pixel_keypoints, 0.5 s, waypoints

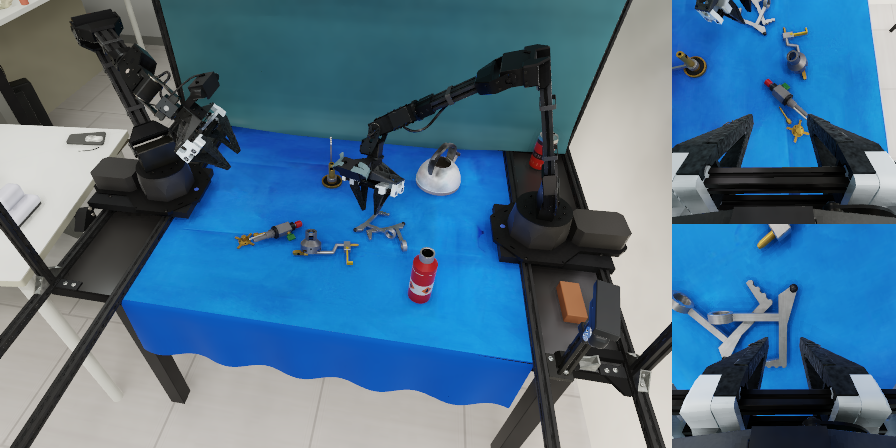R 84 -39 1110, -8 89 45, -80 -32 50, 33. L -228 -148 952, 71 59 39, -19 69 -69, 55. Camera 792, -1 -71 -70

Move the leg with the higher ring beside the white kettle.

R538421513541491513527484510 L349342500
